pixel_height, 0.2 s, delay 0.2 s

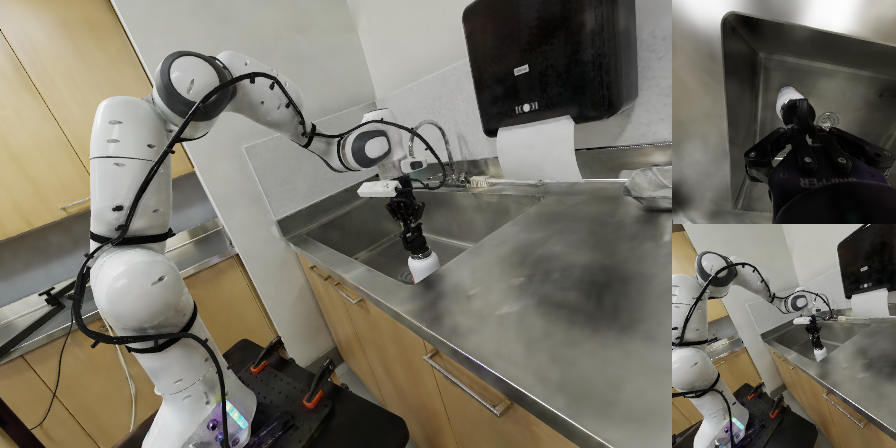R 113 336 810, -1 100 1, -58 -2 81, 18. Camera 641, -10 29 95, 94 34 0

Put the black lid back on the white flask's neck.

R413230302498501499482
